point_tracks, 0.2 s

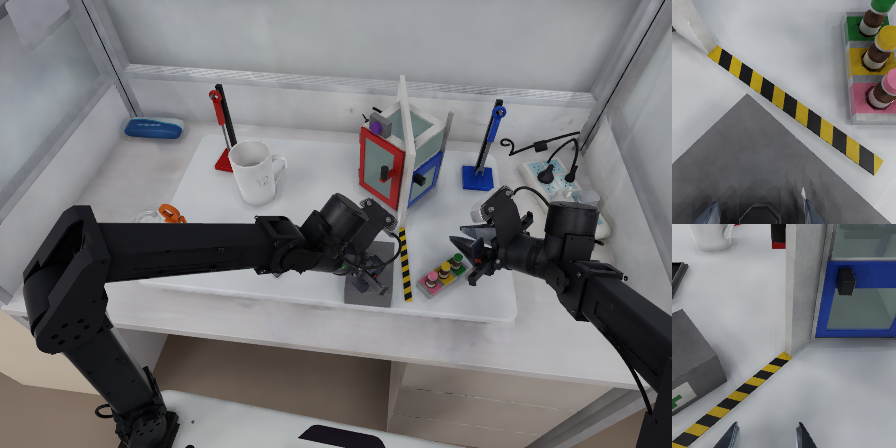R 217 20 743, -62 -23 75, 72 -55 42, 28. L 60 66 768, 53 15 83, 62 61 -50, 40. Camera 710, -2 -62 -78
0: (527.8, 255.7, 0.653)
1: (453.3, 243.6, 0.733)
2: (469.9, 228.0, 0.753)
10: (333.5, 255.5, 0.668)
11: (380.8, 272.2, 0.753)
12: (358.9, 250.6, 0.783)

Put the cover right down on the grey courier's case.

10: (333.4, 255.6, 0.669)
11: (380.2, 271.4, 0.755)
12: (359.9, 251.3, 0.782)
